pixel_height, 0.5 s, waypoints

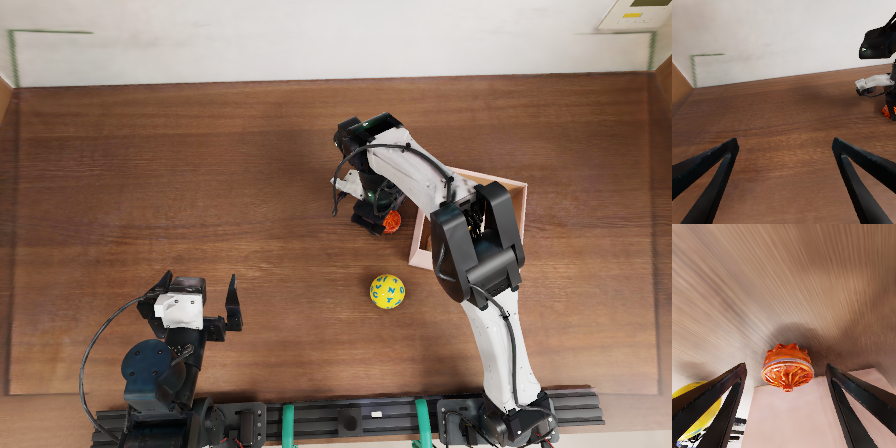R 102 767 312, 21 97 -14, 55 0 83, 83. L -220 636 150, 0 30 95, 99 10 -3, 99. Camera 794, 0 93 36, 100 0 0

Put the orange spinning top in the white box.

R388220023498501498501 L201280158
